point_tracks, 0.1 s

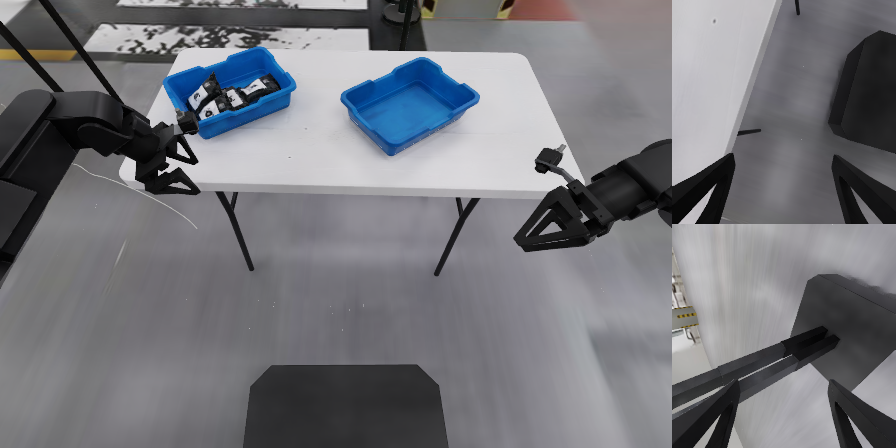R 284 26 443, -72 54 44, 61 19 77, 67. L -282 -96 587, 43 35 84, 27 83 -48, 76. Base. Camera 600, 0 -50 -87
0: (618.8, 193.9, 0.390)
1: (523.5, 236.8, 0.410)
2: (530.6, 245.4, 0.476)
10: (131.7, 139.4, 0.487)
11: (193.6, 194.2, 0.564)
12: (191.6, 157.2, 0.611)
base: (0.000, 0.000, 0.000)

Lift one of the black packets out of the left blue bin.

0: (618.9, 193.8, 0.391)
1: (523.6, 236.8, 0.409)
2: (530.8, 245.5, 0.477)
10: (131.7, 139.4, 0.487)
11: (193.6, 194.5, 0.564)
12: (191.6, 156.9, 0.611)
base: (0.009, -0.002, 0.006)
